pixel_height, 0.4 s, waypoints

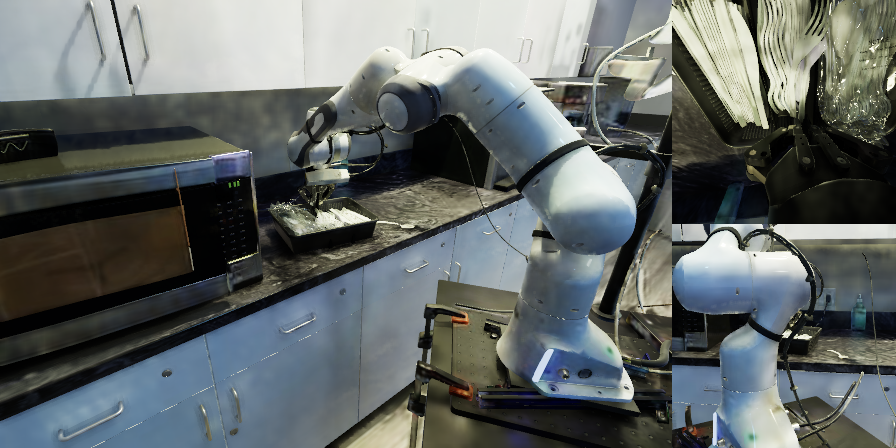R -73 442 1138, -8 97 21, -95 -1 -32, 10. Camera 511, 0 41 91, 100 0 0

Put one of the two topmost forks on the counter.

R315194117500499499490
